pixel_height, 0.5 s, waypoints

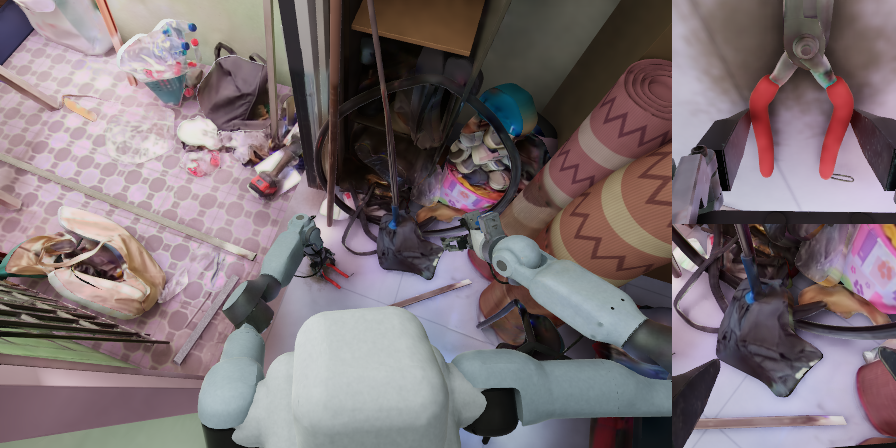R 332 1072 424, -17 83 53, 94 -3 35, 101. L -56 1439 413, 27 94 -21, 57 3 82, 63. Camera 1514, -2 92 39, 100 2 0

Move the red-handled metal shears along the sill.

L329272070500500500485
